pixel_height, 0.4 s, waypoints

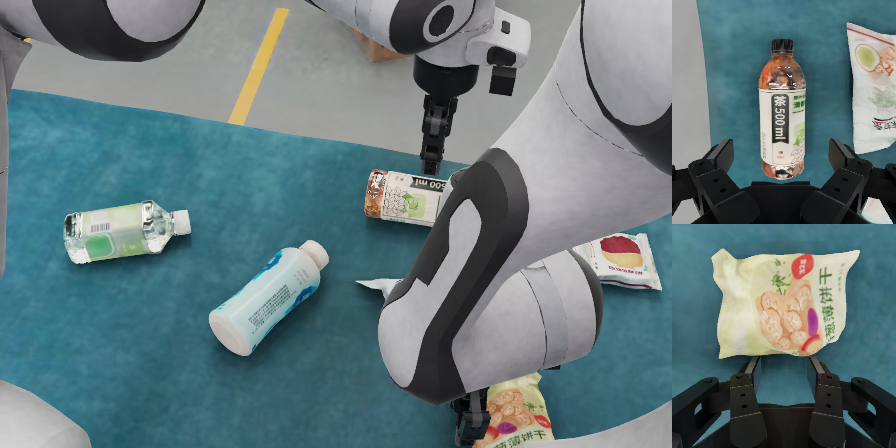R 142 800 411, 3 99 -16, 0 -16 -99, 42. L 127 690 731, 0 100 0, -22 0 -98, 85. Camera 829, 0 76 65, 100 0 0

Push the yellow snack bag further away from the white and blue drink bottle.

R498415031494500500501 L434147137500500501500
